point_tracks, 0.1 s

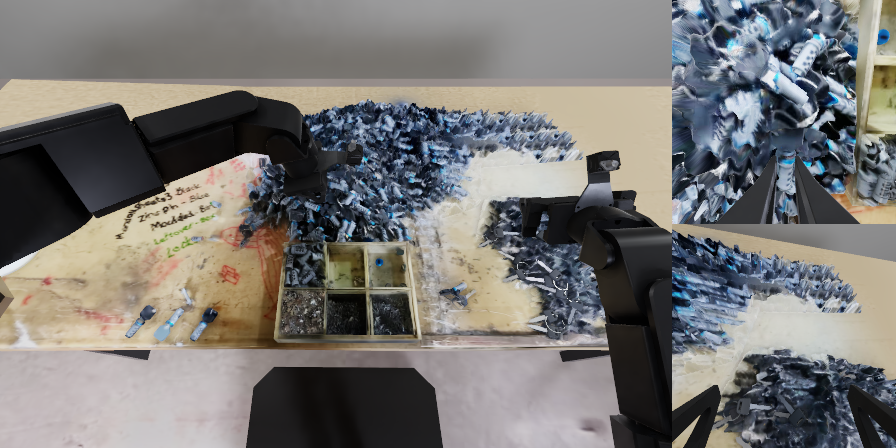R 378 -39 514, 12 -43 89, 98 -7 -17, 99. L -32 -56 583, 28 48 83, 2 86 -51, 14. Base. Camera 567, 0 -50 -87
0: (602.7, 233.1, 0.407)
1: (518.0, 203.9, 0.524)
2: (594.7, 198.2, 0.504)
10: (295.4, 153.4, 0.483)
11: (319.7, 202.3, 0.574)
12: (319.9, 188.3, 0.591)
base: (0.000, 0.000, 0.000)

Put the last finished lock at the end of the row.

0: (602.3, 233.2, 0.408)
1: (517.9, 203.9, 0.525)
2: (594.5, 198.2, 0.505)
10: (296.3, 150.2, 0.466)
11: (321.0, 198.6, 0.560)
12: (321.2, 190.0, 0.570)
